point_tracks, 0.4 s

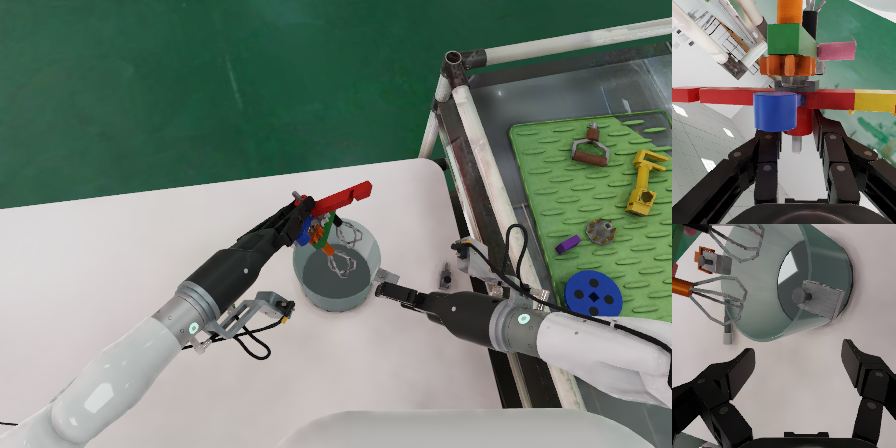R 92 120 896, -58 -6 81, 75 36 56, 70. L -53 -31 870, 55 -57 61, -70 9 71, 24. Camera 1037, 0 -40 -92
0: (445.3, 310.2, 0.799)
1: (372.5, 288.3, 0.871)
2: (409.7, 303.7, 0.921)
10: (255.2, 249.6, 0.797)
11: (294.3, 206.4, 0.885)
12: (312.0, 203.3, 0.854)

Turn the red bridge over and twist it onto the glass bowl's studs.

0: (445.4, 310.0, 0.799)
1: (372.5, 288.0, 0.871)
2: (409.8, 303.5, 0.922)
10: (269.3, 262.6, 0.799)
11: (308.0, 211.4, 0.874)
12: (317.8, 213.0, 0.862)
